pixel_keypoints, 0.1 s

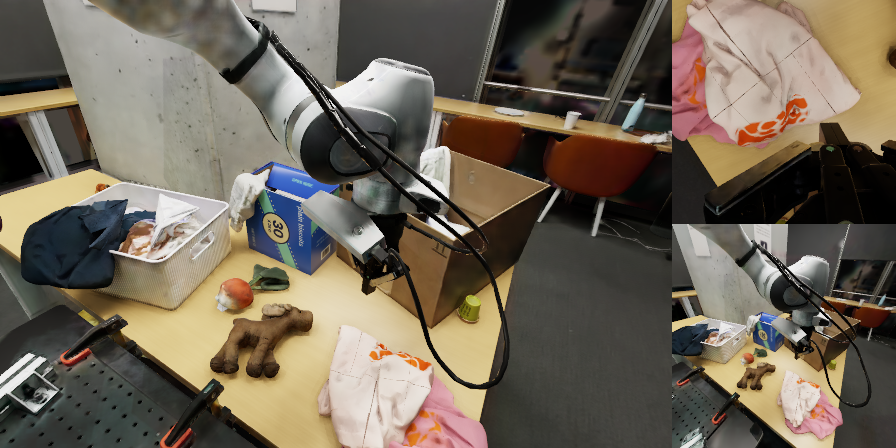R 56 106 575, -6 83 55, -60 -47 65, 2. Camera 635, 5 -85 -53

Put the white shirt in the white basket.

R555546522555642500534613534
